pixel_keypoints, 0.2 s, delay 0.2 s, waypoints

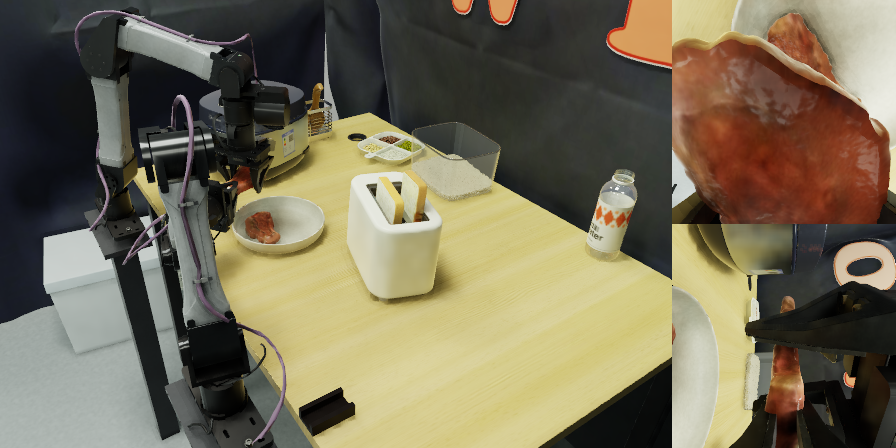R -211 -74 1142, 37 -49 79, 0 -85 -53, 8. L -193 -84 1180, -1 85 53, 93 20 -31, 59. Camera 697, 0 -84 -54

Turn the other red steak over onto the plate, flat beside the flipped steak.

R366488500399464507395427493 L405362499426445500397437499
